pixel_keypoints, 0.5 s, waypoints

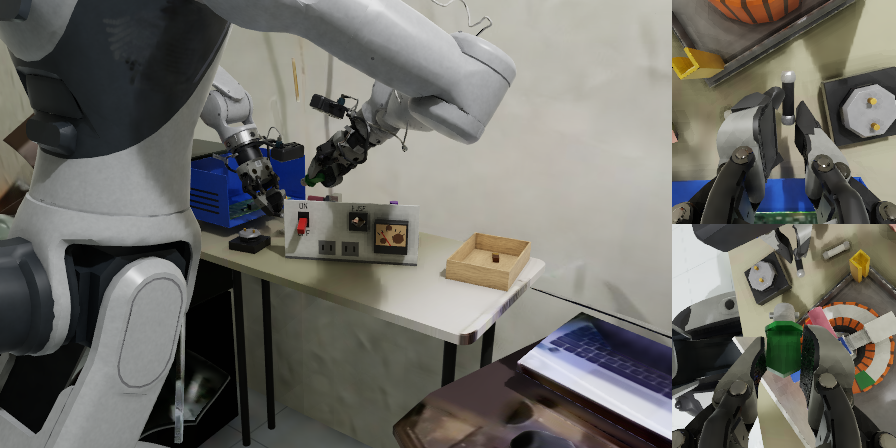R -38 -97 1170, -66 52 54, 70 16 70, 25. L -137 -30 1271, 41 91 -1, -61 26 -75, 7. Camera 445, 0 -95 -32

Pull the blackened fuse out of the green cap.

R522374500478426508485429493 L414426509434503511439499507
